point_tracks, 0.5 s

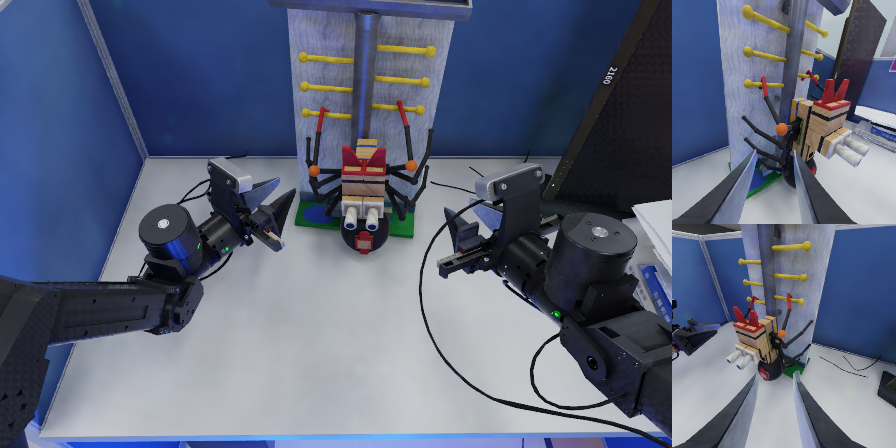R 164 -17 591, -42 -54 73, 91 -31 29, 36. L -83 -52 698, 70 -60 40, 70 46 -54, 37. Camera 703, 1 -65 -76
0: (530.7, 267.7, 0.503)
1: (444.7, 217.6, 0.583)
2: (480.8, 204.5, 0.599)
10: (218.8, 237.6, 0.650)
11: (294.0, 197.8, 0.683)
12: (270.0, 181.9, 0.713)

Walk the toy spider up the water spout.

0: (530.7, 267.5, 0.503)
1: (444.9, 217.4, 0.583)
2: (480.8, 204.4, 0.599)
10: (229.2, 237.1, 0.666)
11: (302.1, 196.1, 0.691)
12: (279.1, 180.4, 0.722)
